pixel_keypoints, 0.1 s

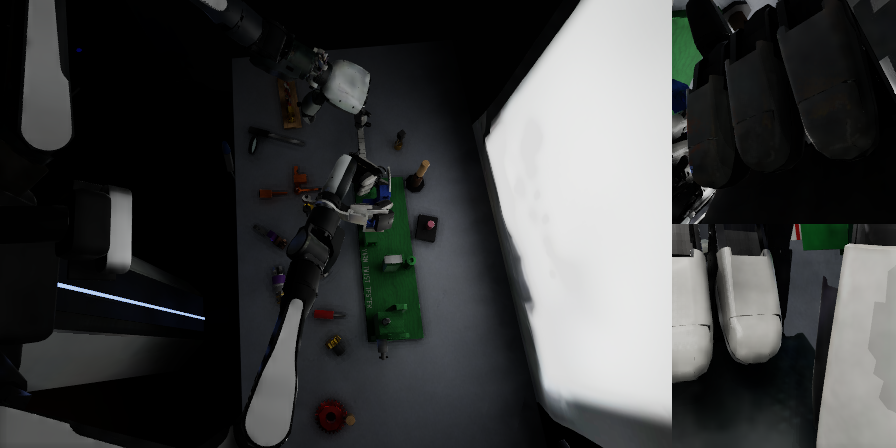R 104 -62 825, 68 19 70, 5 95 -31, 22, tips 34 96 68, 35 47 74, 22 72 5, 35 72 -11, 50 70 -24. L 2 -237 882, -14 73 67, 99 16 2, 89, tips 29 -131 75, 34 -14 79, 19 -71 12, 34 -70 -2, 41 -78 -26. Camera 866, 0 -29 -96

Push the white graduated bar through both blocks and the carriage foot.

R512434500548450496549464505 L509266500525351500476337500t500500500i500500500
